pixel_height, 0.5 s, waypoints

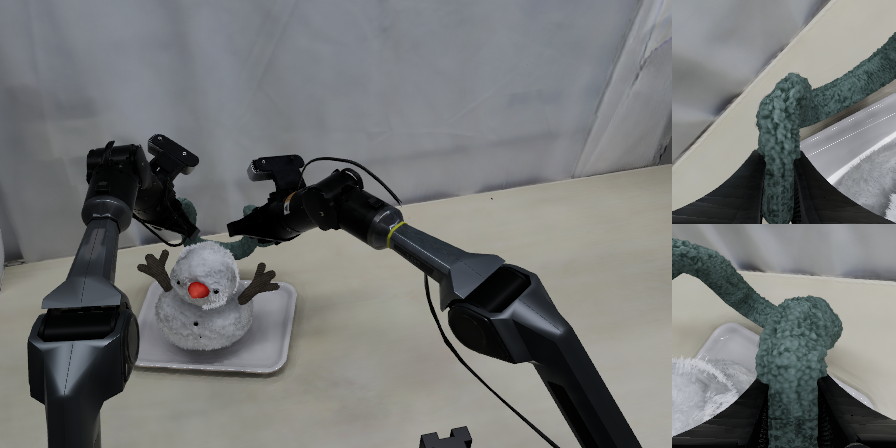R -118 710 789, -51 69 51, 83 24 51, 21. L -272 706 814, 2 84 55, 81 31 -50, 12. Camera 896, 0 66 75, 100 0 0

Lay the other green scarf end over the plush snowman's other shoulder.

R260224193501501502479 L169216191500501499488
